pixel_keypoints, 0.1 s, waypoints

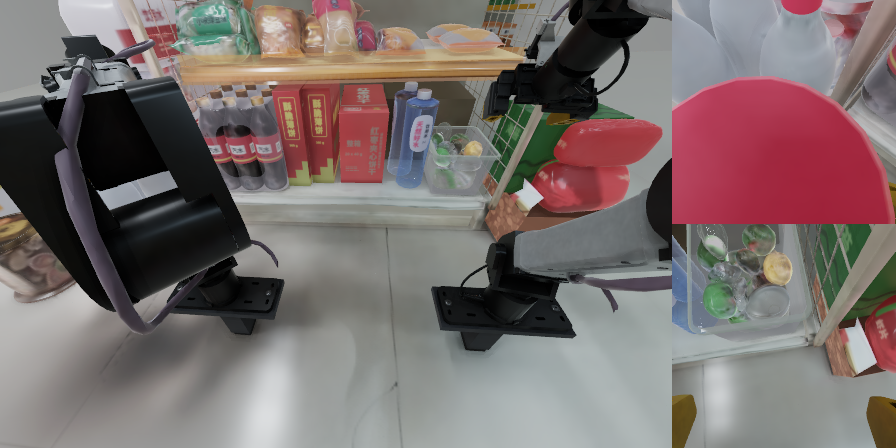R 342 -197 453, 19 16 97, 97 15 -21, 88. L -370 -124 505, -42 14 90, 79 -42 44, 76. Camera 549, -4 -74 -67

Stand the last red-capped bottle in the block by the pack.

R733266500651338502721343499 L293383538322418508294433537
